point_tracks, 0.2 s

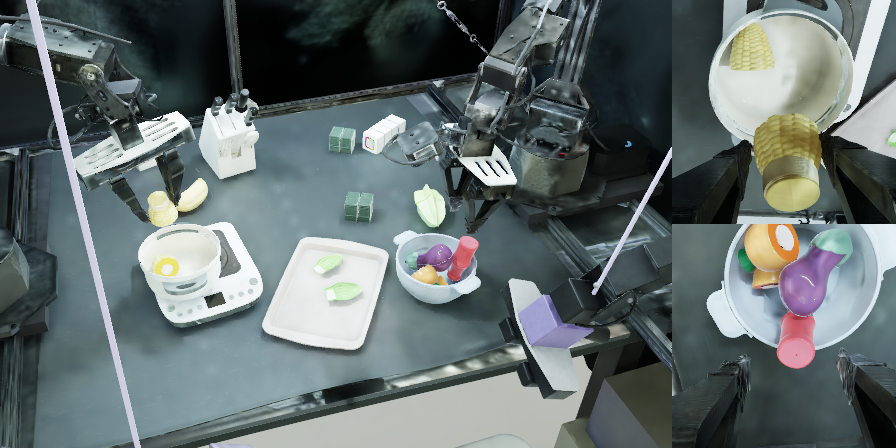R 181 -11 982, -14 80 59, -26 -60 76, 46. L -239 -23 942, 14 71 69, 80 -49 35, 33. Camera 744, 0 -78 -62
0: (485.8, 142.5, 0.912)
1: (472.8, 230.0, 0.958)
2: (454.5, 202.6, 1.007)
10: (129.8, 136.1, 0.859)
11: (177.1, 197.7, 0.951)
12: (142.2, 216.4, 0.932)

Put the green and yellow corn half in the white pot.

0: (479.5, 151.9, 0.907)
1: (476.8, 235.5, 0.964)
2: (453.5, 206.5, 1.010)
10: (123.1, 142.5, 0.885)
11: (165.8, 211.3, 0.961)
12: (154.8, 219.7, 0.951)
